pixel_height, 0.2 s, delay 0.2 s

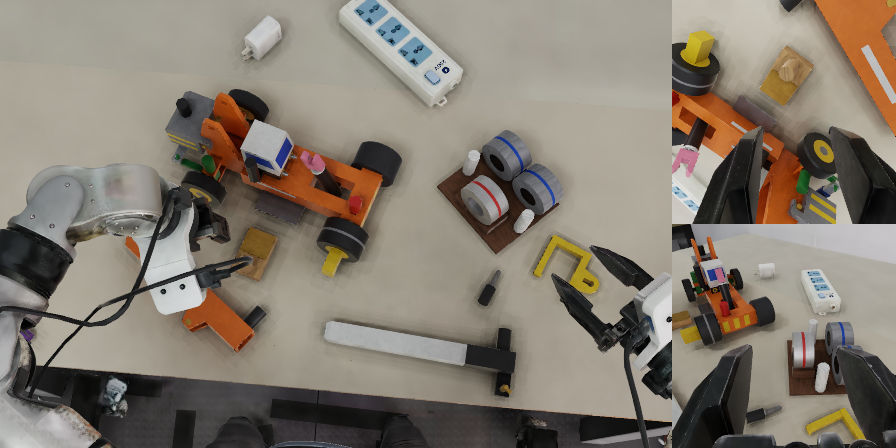R 244 775 212, -60 21 77, 79 0 61, 47. L -138 812 254, 28 96 10, -95 29 -14, 37. Camera 935, 0 95 32, 100 0 0

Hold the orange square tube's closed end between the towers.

R579270160500500500501 L180262088463449509515
